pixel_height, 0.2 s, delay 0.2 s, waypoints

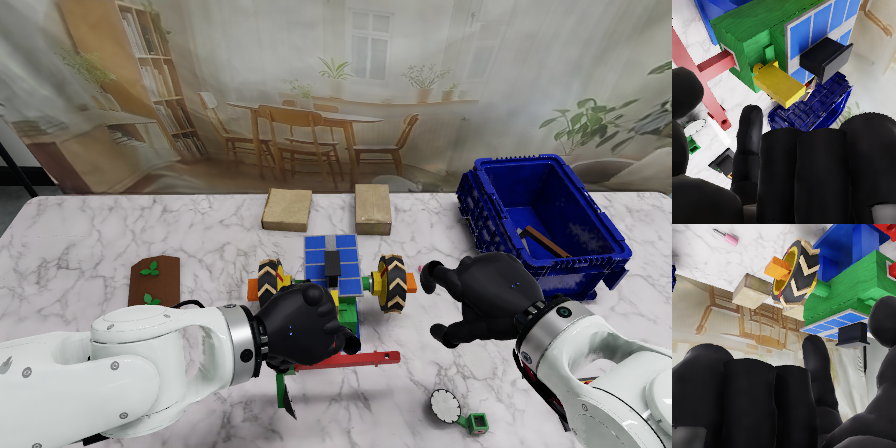R 135 474 289, -56 82 10, 4 15 -99, 41, tips -24 -130 200, -11 -178 196, -30 -137 94, -13 -136 82, 2 -128 80. L -33 517 274, -3 95 31, 85 -14 51, 39, tips -39 142 189, -27 181 184, -29 139 86, -18 136 76, 1 130 70. Camera 715, 0 73 68, 100 0 0

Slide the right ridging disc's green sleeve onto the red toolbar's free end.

R478304222499498498503t500500500i500500500 L351361163511512504504t500500500i500499500
